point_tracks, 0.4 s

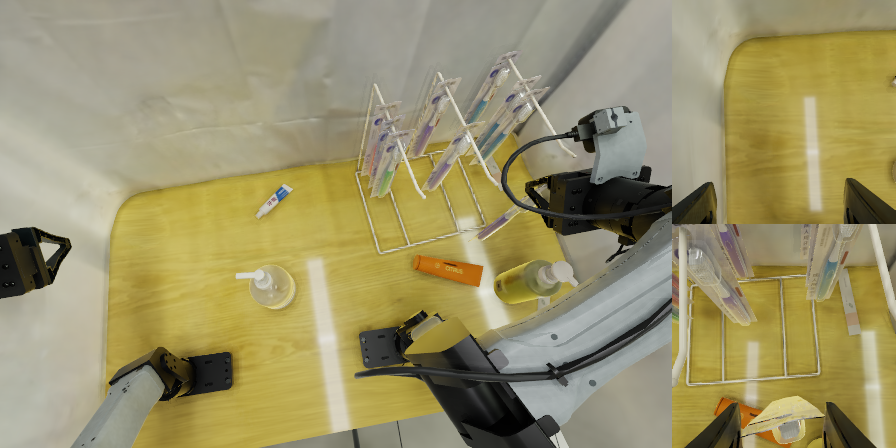R 292 -53 446, -13 -32 94, 98 -18 7, 41. L -382 32 410, -10 -19 98, 99 -15 7, 61. Camera 723, -1 -32 -95
0: (634.4, 210.1, 0.333)
1: (527.2, 189.5, 0.444)
2: (568.5, 182.0, 0.448)
10: (-73.9, 285.2, 0.293)
11: (67.4, 244.4, 0.413)
12: (0.3, 254.3, 0.407)

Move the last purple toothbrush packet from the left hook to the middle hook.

0: (602.3, 122.1, 0.345)
1: (512.0, 115.5, 0.455)
2: (552.1, 111.1, 0.456)
10: (-73.8, 285.4, 0.293)
11: (67.7, 244.3, 0.413)
12: (-0.1, 254.3, 0.407)
